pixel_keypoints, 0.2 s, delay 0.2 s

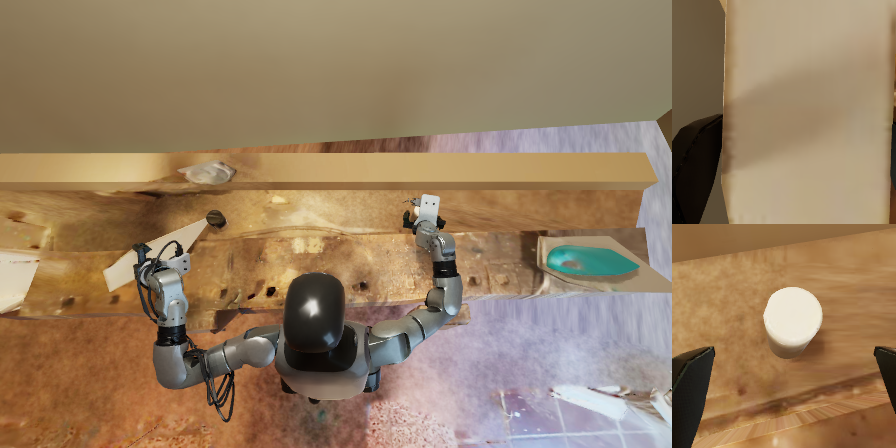R 261 -24 1068, 15 -35 93, 98 19 -8, 80. L -486 92 864, -73 -20 65, -3 97 26, 74. Camera 1045, -1 -37 -93

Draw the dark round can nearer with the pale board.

R589510500568483500604493500 L327576495310574495307532501
